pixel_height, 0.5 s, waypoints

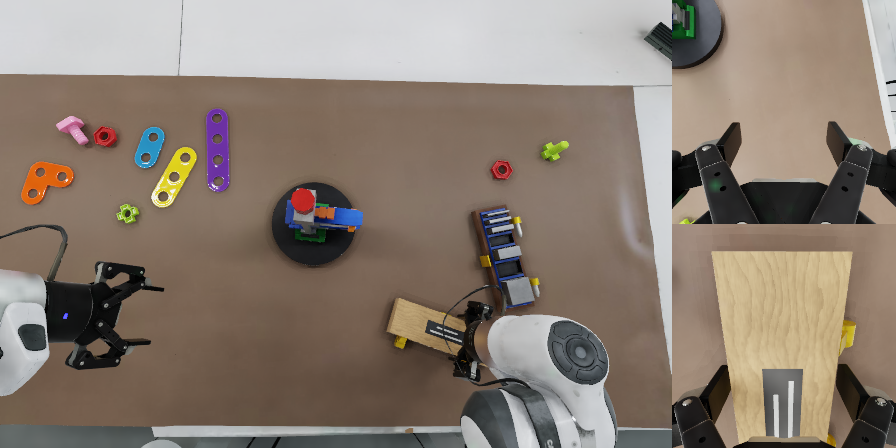R 276 743 -130, -5 99 -12, -32 -13 -94, 88. L -284 562 -60, 42 90 -13, -15 -7 -99, 79. Camera 765, 2 99 16, 100 -2 0

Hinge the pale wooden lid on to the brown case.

R456338020500500500460 L153315203500500500501
